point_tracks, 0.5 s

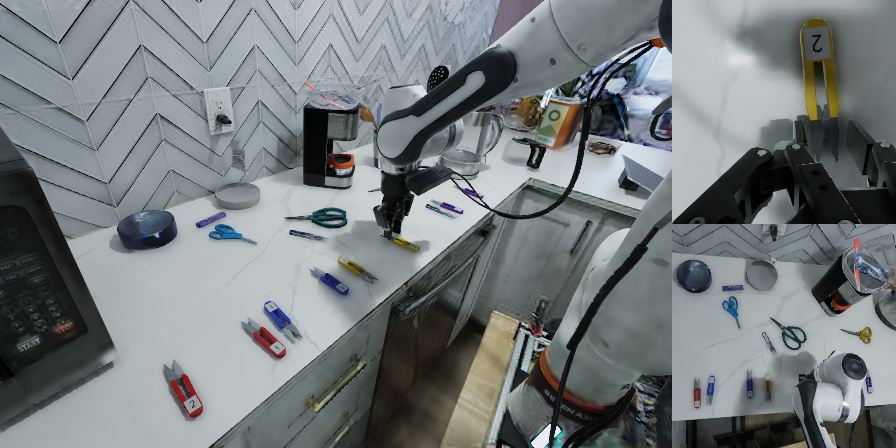R 145 20 832, 2 88 47, -70 35 -62, 36. Camera 478, 5 -84 -53
0: (395.7, 188.1, 0.775)
1: (399.1, 228.0, 0.849)
2: (386.1, 236.0, 0.814)

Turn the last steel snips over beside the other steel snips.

0: (395.2, 187.7, 0.776)
1: (398.6, 227.6, 0.850)
2: (385.8, 235.6, 0.815)
